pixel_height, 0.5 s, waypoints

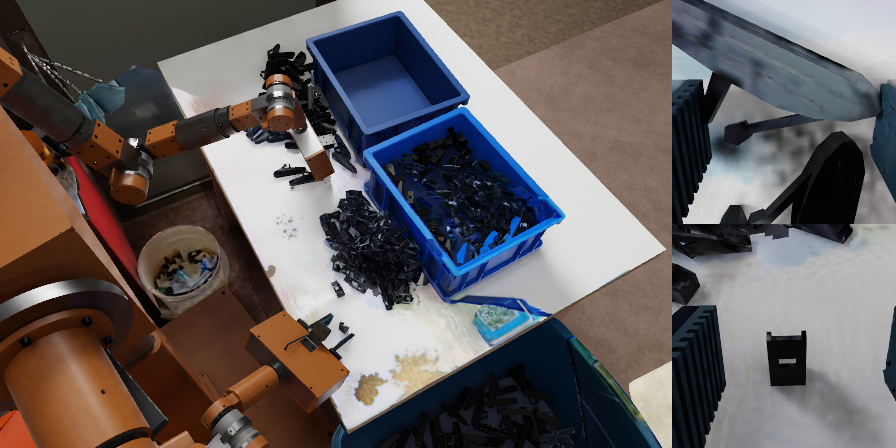R -1 934 336, 58 53 61, 73 0 -69, 44. L -39 967 735, 23 97 11, 42 0 -91, 46. Camera 988, 0 86 52, 100 0 0

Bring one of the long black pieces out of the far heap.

R335334048503500496499 L320164032500500499484
